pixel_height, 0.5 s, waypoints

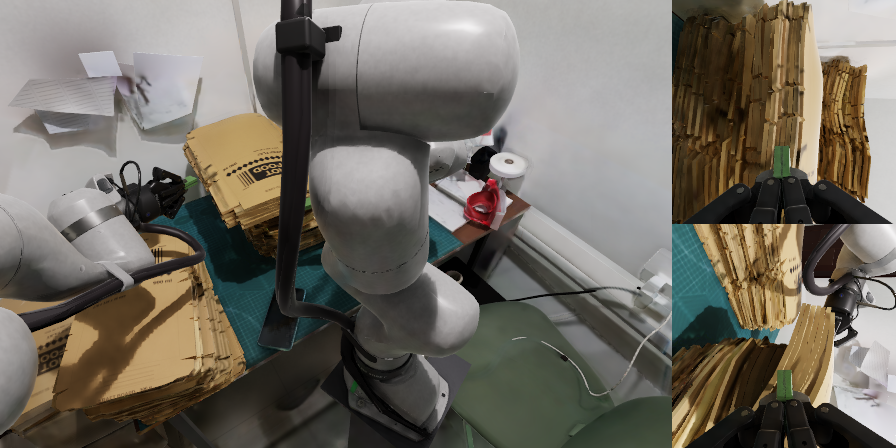R -60 552 595, -94 33 -13, -33 -94 -5, 0. L -344 549 668, 47 21 86, 10 -98 19, 1. Camera 795, 0 72 69, 100 0 0

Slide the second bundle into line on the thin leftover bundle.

R313189245499501498501 L204169249501500499499
